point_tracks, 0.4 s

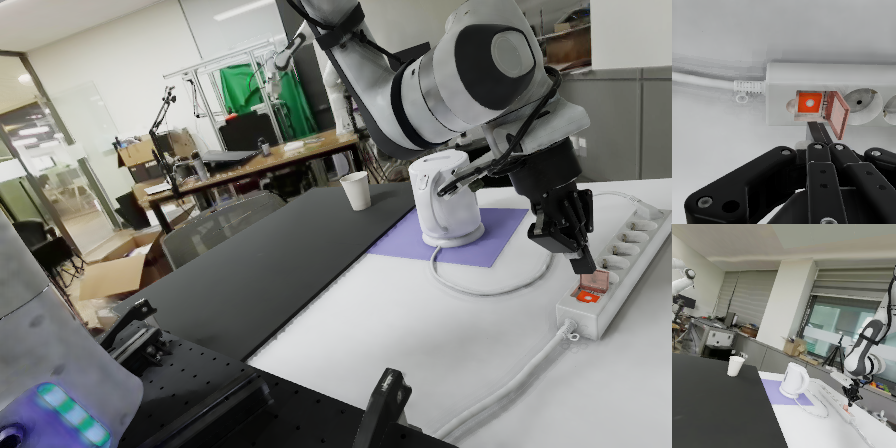R 318 52 455, 44 89 11, 75 -43 49, 0. Camera 382, -28 -89 -35
0: (547.1, 179.9, 0.442)
1: (579.0, 267.9, 0.450)
2: (585.5, 260.3, 0.460)

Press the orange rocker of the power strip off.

0: (550.3, 198.0, 0.451)
1: (582.0, 284.1, 0.458)
2: (588.4, 276.2, 0.468)
